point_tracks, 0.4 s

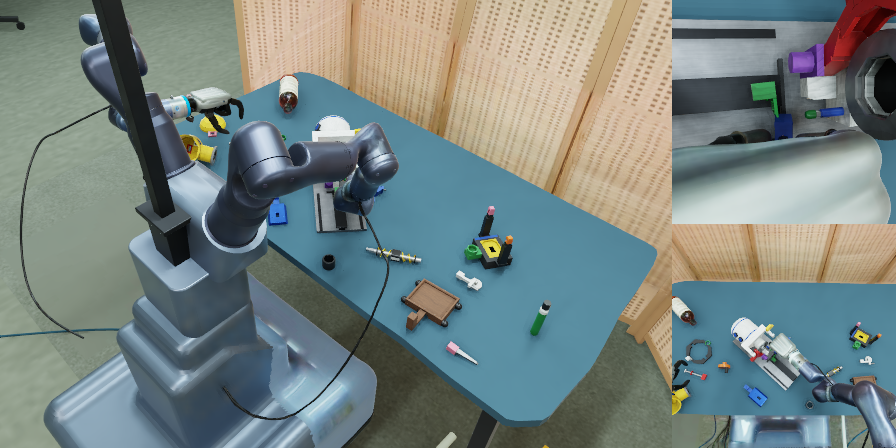R 50 -104 1506, -20 55 81, -1 -83 56, 23, tips -10 93 117, -27 112 147, -30 77 98, -43 78 81, -58 81 72. L -295 -287 1551, 56 63 53, 57 -76 31, 55, tips -2 84 128, 14 127 150, 17 78 90, 32 83 76, 51 85 69. Camera 994, 1 -72 -69
0: (364.5, 158.9, 1.409)
1: (354.3, 192.8, 1.494)
2: (353.8, 180.7, 1.518)
3: (-0.010, 0.093, 0.117)
4: (-0.027, 0.112, 0.147)
5: (-0.030, 0.077, 0.098)
6: (-0.043, 0.078, 0.081)
7: (-0.058, 0.081, 0.072)
10: (204.5, 92.3, 1.487)
11: (241.6, 115.0, 1.562)
12: (225.2, 133.4, 1.539)
13: (-0.002, 0.084, 0.128)
14: (0.014, 0.127, 0.150)
15: (0.017, 0.078, 0.090)
16: (0.032, 0.083, 0.076)
17: (0.051, 0.085, 0.069)

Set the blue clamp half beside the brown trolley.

0: (364.7, 159.4, 1.410)
1: (353.9, 189.9, 1.502)
2: (353.7, 184.3, 1.513)
3: (-0.009, 0.094, 0.114)
4: (-0.027, 0.109, 0.145)
10: (204.6, 92.3, 1.487)
11: (242.1, 114.4, 1.563)
12: (224.7, 134.0, 1.539)
13: (-0.002, 0.085, 0.127)
